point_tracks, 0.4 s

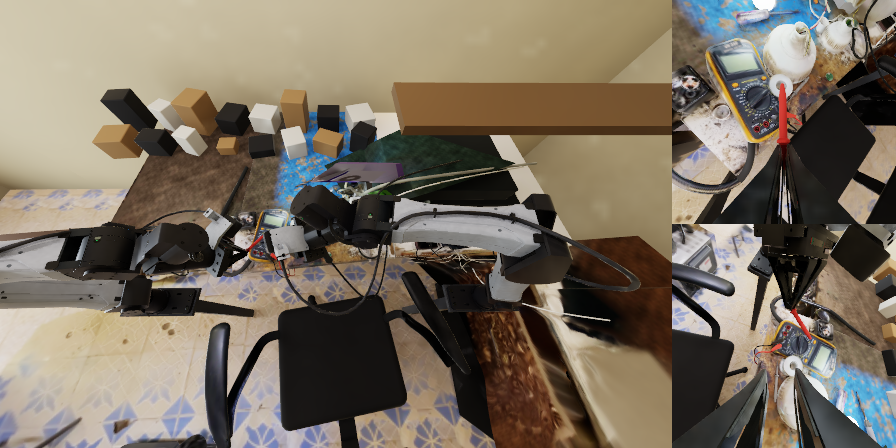R -118 52 486, -74 28 61, -29 -95 8, 27. L -252 77 527, 45 7 89, 81 39 -44, 7. Camera 657, 1 -45 -89
0: (322.2, 232.9, 0.413)
1: (290.6, 254.3, 0.484)
2: (285.5, 236.2, 0.488)
10: (192.3, 256.0, 0.420)
11: (244.7, 254.9, 0.521)
12: (238.7, 250.4, 0.533)

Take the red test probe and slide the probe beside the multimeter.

0: (312.1, 238.4, 0.453)
1: (290.2, 256.0, 0.537)
2: (287.7, 240.8, 0.545)
10: (193.2, 262.1, 0.438)
11: (235.4, 251.2, 0.553)
12: (229.3, 250.0, 0.557)
